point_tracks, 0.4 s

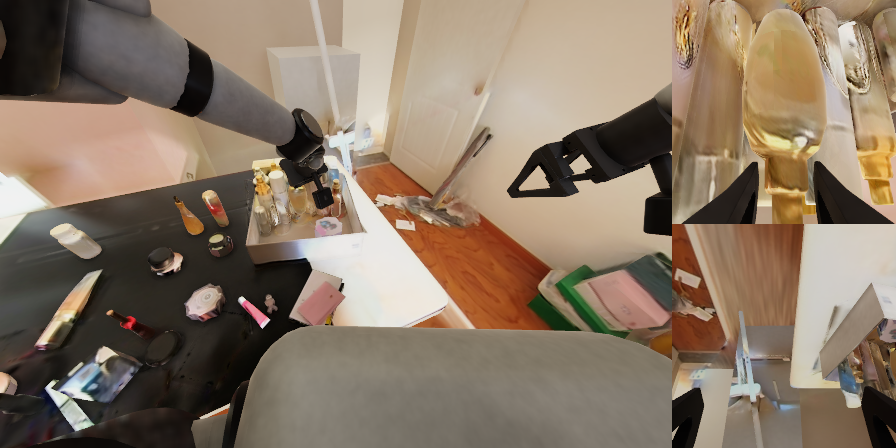R 314 -63 338, -19 32 93, -92 28 -28, 89. L -108 -119 588, -40 20 89, -78 44 -45, 31. Base. Camera 508, 1 -70 -71
0: (656.8, 127.1, 0.227)
1: (558.8, 176.0, 0.353)
2: (512.7, 192.0, 0.323)
10: (308.9, 159.6, 0.481)
11: (288.0, 183.7, 0.577)
12: (304.0, 177.1, 0.599)
base: (0.000, 0.000, 0.000)

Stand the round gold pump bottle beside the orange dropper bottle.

0: (656.6, 127.3, 0.227)
1: (558.7, 176.2, 0.353)
2: (512.6, 192.1, 0.323)
10: (309.5, 158.8, 0.474)
11: (289.3, 183.3, 0.571)
12: (303.8, 177.3, 0.591)
